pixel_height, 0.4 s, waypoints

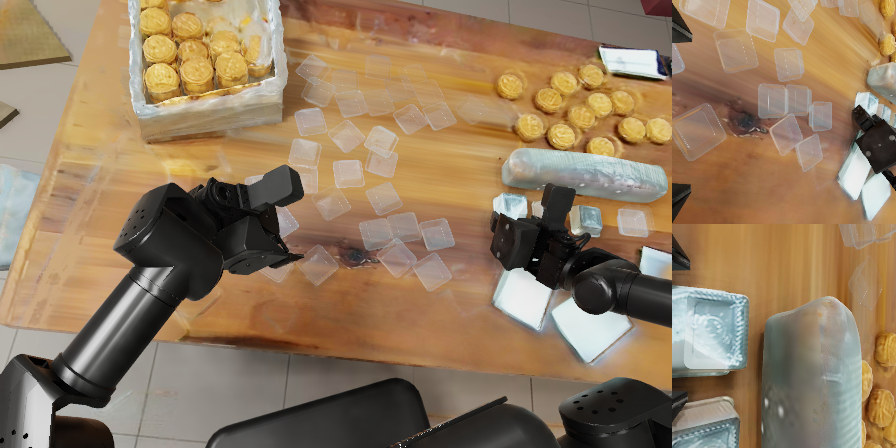R 553 977 433, 4 71 71, 100 0 -5, 85. L 60 830 318, 69 71 16, 23 0 -97, 98. Camera 990, 15 92 37, 99 -16 0

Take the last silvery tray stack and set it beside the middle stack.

R517219033500500500501 L295230159500500500501
